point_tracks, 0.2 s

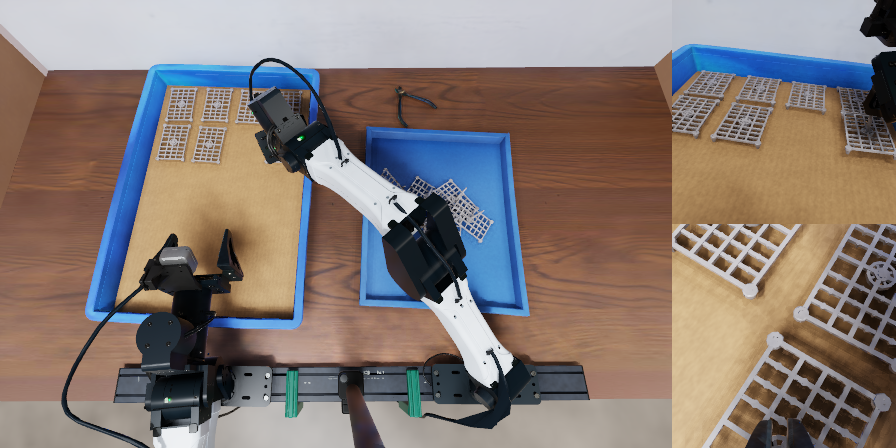R -126 -195 796, -30 -34 89, 89 -43 14, 3. L -232 27 624, -3 -91 41, 99 -7 -8, 92. Camera 794, 0 -34 -94
0: (288.7, 142.0, 0.689)
1: (273.4, 136.5, 0.795)
2: (283.1, 132.3, 0.798)
10: (191.0, 310.6, 0.575)
11: (232.0, 237.4, 0.620)
12: (168.5, 241.8, 0.628)

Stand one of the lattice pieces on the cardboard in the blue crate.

0: (289.4, 142.3, 0.692)
1: (274.9, 136.9, 0.798)
2: (283.3, 133.2, 0.801)
10: (191.0, 310.6, 0.575)
11: (232.0, 237.4, 0.619)
12: (168.4, 241.8, 0.628)
